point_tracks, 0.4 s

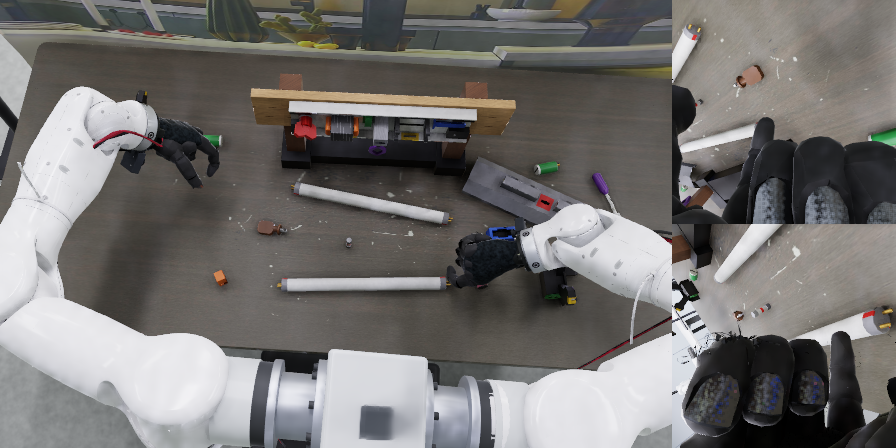R 258 79 1225, -8 19 98, 98 -14 11, 44, tips -9 -128 207, -3 -179 199, 2 -128 109, 15 -127 98, 24 -125 89. L -262 -85 1162, 40 86 32, 22 -43 88, 49, tips -27 128 196, -16 185 192, -18 123 105, -6 123 92, 0 126 80. Camera 1253, 1 -34 -94
0: (484.3, 255.3, 1.107)
1: (449.9, 265.9, 1.221)
2: (480.7, 261.3, 1.228)
3: (-0.009, -0.128, 0.207)
4: (-0.003, -0.179, 0.199)
5: (0.002, -0.128, 0.109)
6: (0.015, -0.127, 0.098)
7: (0.024, -0.125, 0.089)
10: (166.7, 121.4, 1.124)
11: (205.1, 172.7, 1.192)
12: (190.1, 186.0, 1.132)
13: (-0.027, 0.128, 0.196)
14: (-0.016, 0.185, 0.192)
15: (-0.018, 0.123, 0.105)
16: (-0.006, 0.123, 0.092)
17: (0.000, 0.126, 0.080)

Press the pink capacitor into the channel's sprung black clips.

0: (494.9, 256.2, 1.117)
1: (461.8, 272.6, 1.229)
2: (493.2, 265.9, 1.236)
3: (-0.009, -0.127, 0.207)
4: (-0.002, -0.178, 0.199)
10: (166.7, 121.4, 1.124)
11: (205.3, 172.6, 1.193)
12: (189.9, 186.1, 1.131)
13: (-0.026, 0.128, 0.197)
16: (-0.006, 0.123, 0.093)
